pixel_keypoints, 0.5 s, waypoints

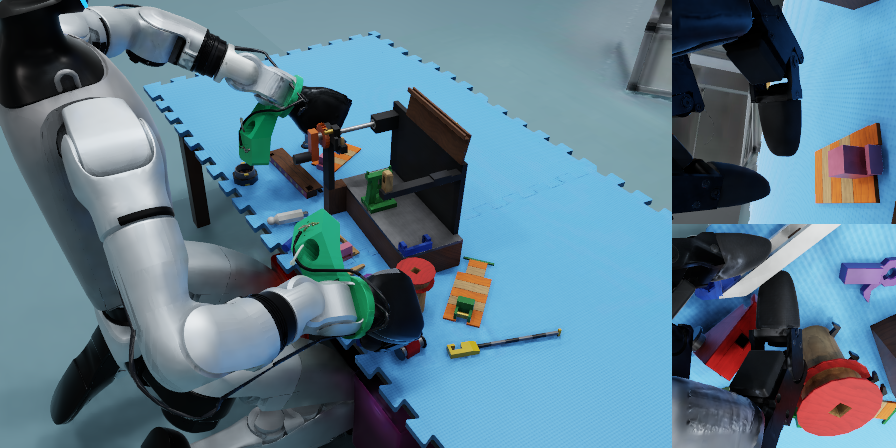R 29 115 863, -28 44 86, 84 -32 44, 8, tips 8 80 122, 5 97 116, -42 46 51. L -32 -158 1138, -4 3 100, -77 -64 -1, 16, tips -4 -78 126, -5 -100 122, -46 -48 60. Camera 655, 0 -79 -62

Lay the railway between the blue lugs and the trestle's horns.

R541534539476543524486533524 L450341492422398475450432464t498513503i497490503
